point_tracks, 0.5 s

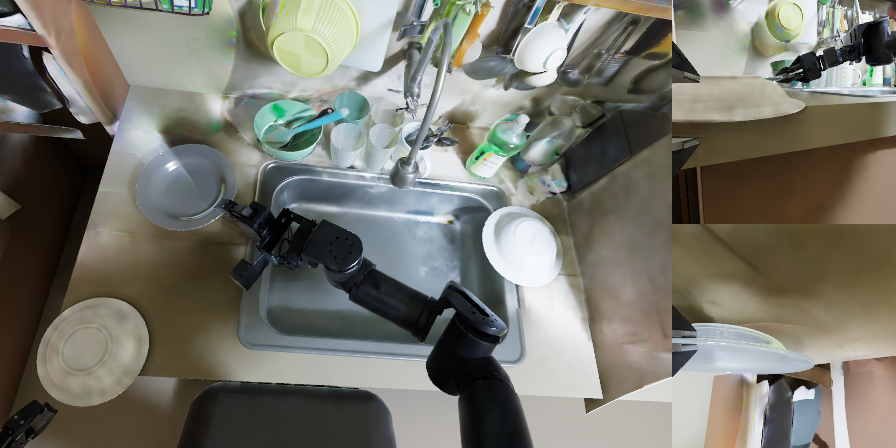R -241 -37 859, -83 -38 40, -17 -52 -84, 4. L -525 332 705, 52 -69 51, -19 48 85, 41. Camera 847, 12 -37 -92
0: (266.8, 228.1, 0.811)
1: (226.6, 210.0, 0.869)
2: (222.2, 203.9, 0.849)
10: (-26.5, 479.4, 0.644)
11: (47.6, 412.4, 0.731)
12: (32.2, 409.5, 0.678)

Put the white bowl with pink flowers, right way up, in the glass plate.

0: (266.9, 229.3, 0.817)
1: (226.6, 211.0, 0.874)
2: (222.9, 205.9, 0.857)
10: (-26.6, 479.6, 0.644)
11: (47.3, 412.5, 0.730)
12: (32.2, 409.7, 0.679)
